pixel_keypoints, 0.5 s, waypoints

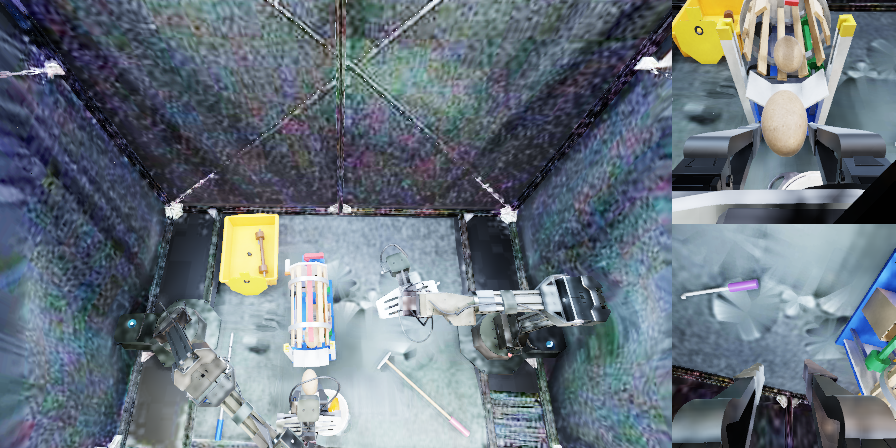R 161 197 1013, -10 12 99, -94 30 -13, 30. L -67 418 993, -4 -50 86, 100 -3 3, 40. Camera 1236, -1 -45 -89

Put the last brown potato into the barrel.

R574618500571607501551618500 L474794503480730503471730505
